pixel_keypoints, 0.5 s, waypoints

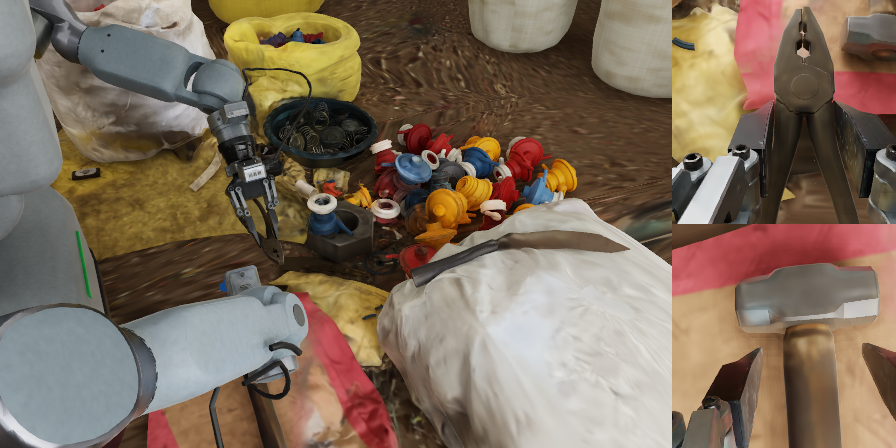R -141 215 925, -18 33 93, 94 -22 26, 56. L -126 27 1034, 32 95 -4, -90 29 -33, 32. Camera 836, -1 -77 -64

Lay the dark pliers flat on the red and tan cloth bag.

R448583499411607498458585504 L412430500426524505437520495
